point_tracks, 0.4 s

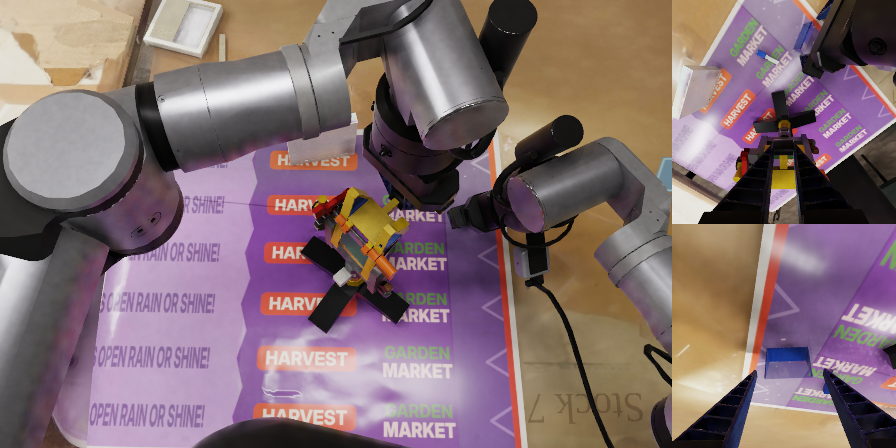R 229 -16 873, -7 16 98, -95 28 -11, 77. L 81 -34 682, 5 30 95, 67 69 -26, 24. Camera 862, 0 -34 -94
0: (508.3, 198.1, 0.755)
1: (508.2, 205.6, 0.878)
2: (451.5, 222.3, 0.867)
10: (408.1, 156.2, 0.568)
11: (413.5, 208.6, 0.677)
12: (388.8, 184.7, 0.688)

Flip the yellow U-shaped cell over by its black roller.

0: (508.4, 198.2, 0.755)
1: (508.2, 205.7, 0.878)
2: (451.4, 222.4, 0.867)
10: (408.9, 158.1, 0.574)
11: (406.5, 203.7, 0.686)
12: (395.2, 192.9, 0.691)
